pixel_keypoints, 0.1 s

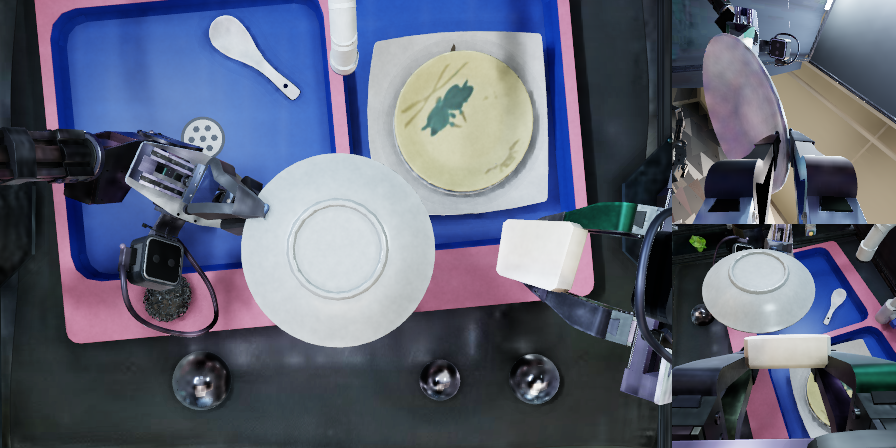R 151 23 500, -75 -19 64, 24 -97 -1, 35. L -64 -9 581, 64 31 -70, -64 -30 -71, 5. Camera 859, 1 1 -100

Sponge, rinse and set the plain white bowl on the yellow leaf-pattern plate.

R871608500700565500706526500 L357430497414486499434484491
